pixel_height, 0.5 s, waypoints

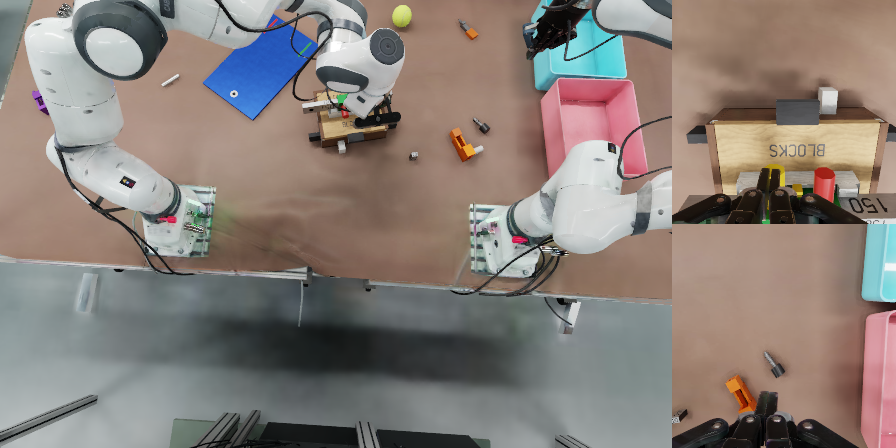R 510 743 615, 0 100 0, 100 0 -6, 1. L 87 888 537, -2 98 18, -99 1 -17, 1. Camera 1035, 0 98 22, 100 0 0

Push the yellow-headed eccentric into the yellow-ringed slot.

R532054292500500500499 L369100163499499501501
